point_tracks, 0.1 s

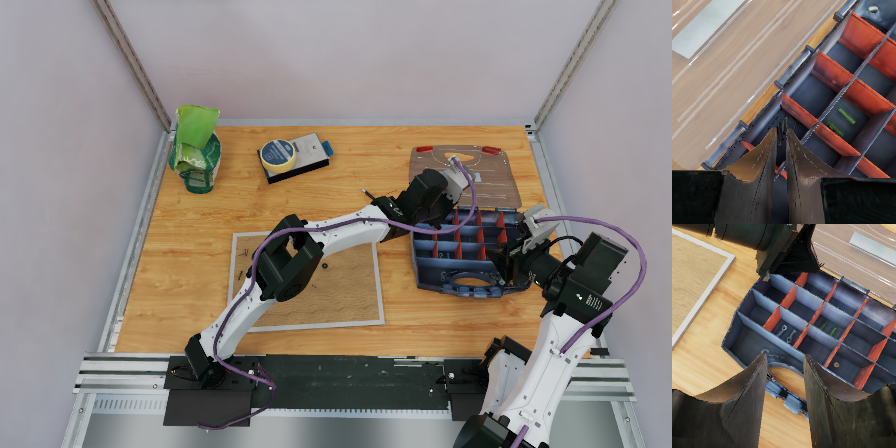R 323 53 819, -45 -49 75, 87 -45 23, 30. L 276 -38 1005, 74 -21 64, 57 70 -43, 6. Camera 969, -2 -49 -87
0: (545.8, 286.2, 0.730)
1: (486.5, 255.9, 0.813)
2: (505.6, 244.5, 0.825)
10: (418.0, 218.4, 0.928)
11: (451.3, 212.3, 1.000)
12: (444.1, 205.1, 1.011)

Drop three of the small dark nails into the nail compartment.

0: (545.9, 286.2, 0.729)
1: (486.5, 255.9, 0.813)
2: (505.7, 244.5, 0.825)
10: (419.2, 220.6, 0.940)
11: (452.3, 212.5, 1.010)
12: (446.6, 206.6, 1.018)
